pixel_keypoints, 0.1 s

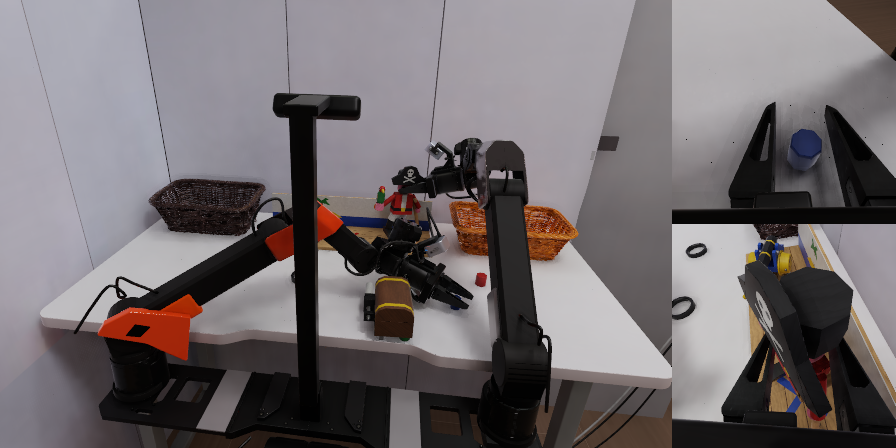R 178 -92 1093, -90 13 41, 35 -31 88, 37. L 266 157 871, 84 44 -32, -47 29 -84, 35. Camera 520, 1 -91 -41

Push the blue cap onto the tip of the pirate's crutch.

R615435500568449515570445485 L575577504624626507630611501
